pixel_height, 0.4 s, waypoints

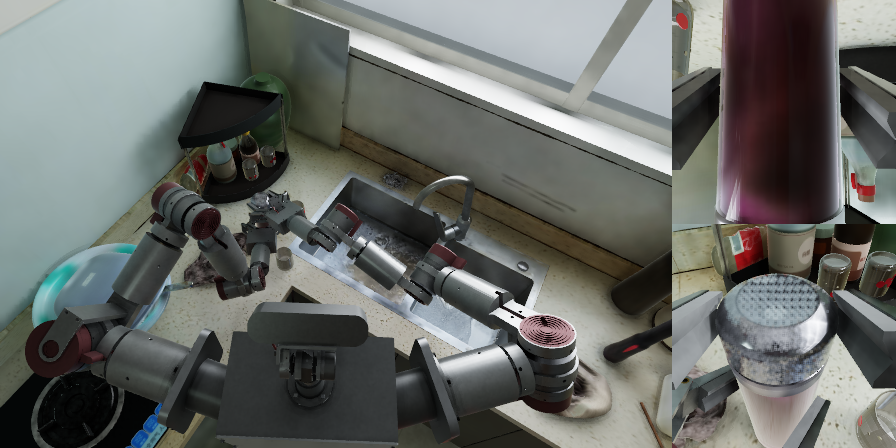R -209 1023 739, -57 45 68, 77 0 64, 61. L -205 1112 736, -10 50 86, -99 0 -11, 60. Camera 1200, 2 84 54, 100 -2 0

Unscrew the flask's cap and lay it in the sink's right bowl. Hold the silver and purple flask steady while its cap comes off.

R260200177500484500489 L265217087500534500487
